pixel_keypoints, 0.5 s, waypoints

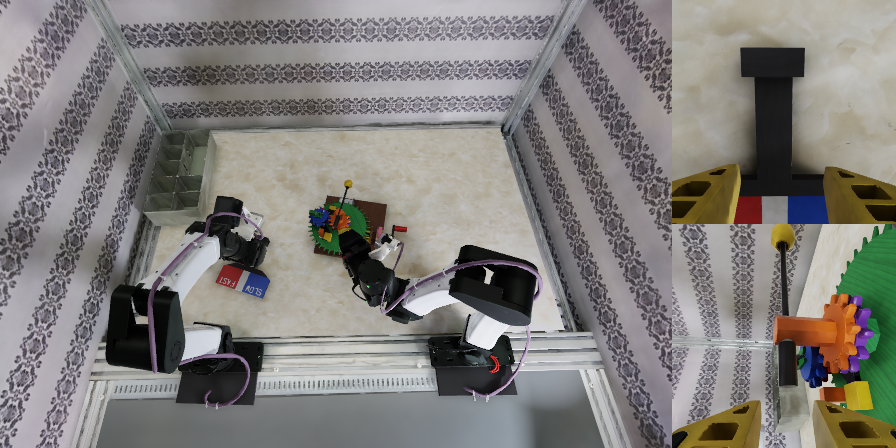R 20 28 923, -41 -72 56, 16 55 82, 25. L -229 77 988, 14 21 97, 94 27 -19, 41. Camera 957, -1 -50 -87

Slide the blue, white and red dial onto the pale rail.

R530574500507511503509523497 L397533505425548505402537505
